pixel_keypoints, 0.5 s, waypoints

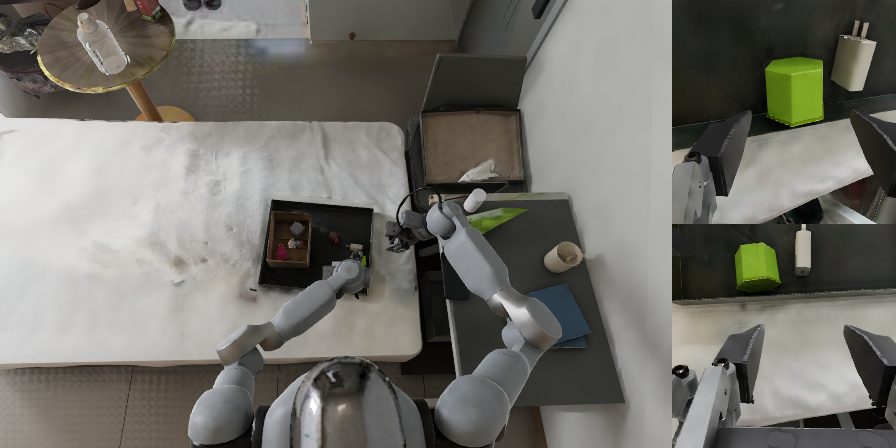R 180 62 1398, -41 26 88, 15 -93 34, 54. L 80 145 1449, 14 -3 99, 3 -100 -3, 67. Camera 1451, 1 -41 -91

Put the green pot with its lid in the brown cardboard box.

R572515500551544499554510501 L520565545524539541523578542
